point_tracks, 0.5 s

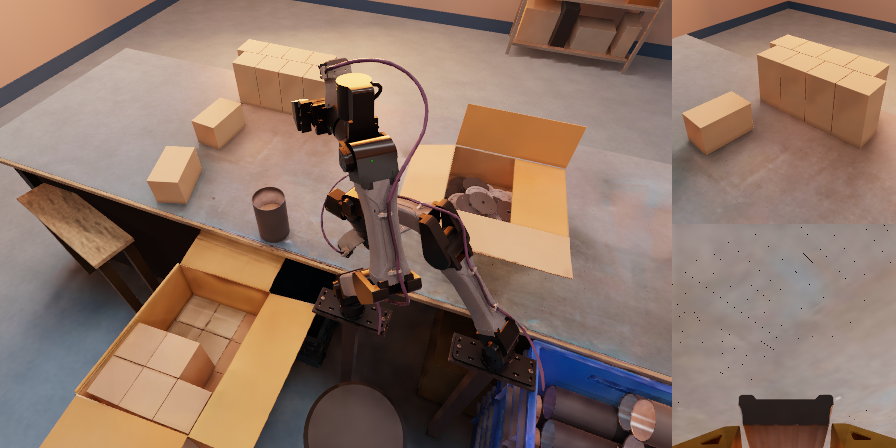R 116 51 1166, 32 41 85, -49 -70 52, 24. L -23 -254 790, -34 -61 71, 94 -26 22, 92. Camera 975, 0 -64 -77
0: (363.8, 224.5, 1.064)
1: (378.3, 246.1, 1.155)
2: (370.4, 235.6, 1.178)
10: (345.4, 125.0, 0.704)
11: (350.3, 94.7, 0.802)
12: (298.3, 105.0, 0.777)

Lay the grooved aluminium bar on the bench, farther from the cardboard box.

0: (346.7, 224.2, 1.063)
1: (359.3, 240.3, 1.166)
2: (350.4, 235.5, 1.178)
10: (347.2, 123.2, 0.694)
11: (353.1, 88.8, 0.786)
12: (299.6, 99.0, 0.763)
